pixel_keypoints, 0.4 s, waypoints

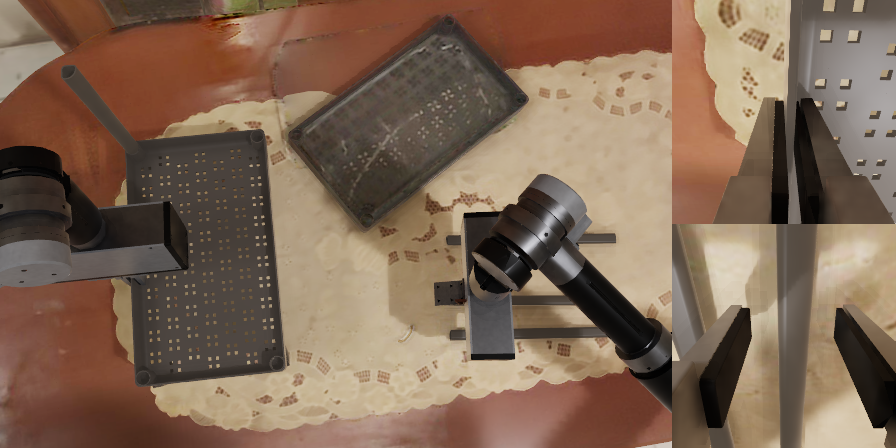R 179 96 849, 14 21 97, -1 -98 21, 31. L -230 61 770, 0 34 94, 99 -10 4, 3. Camera 872, 1 -21 -98

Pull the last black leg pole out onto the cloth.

R712590462653649459650567463 L267531500309578500293581500
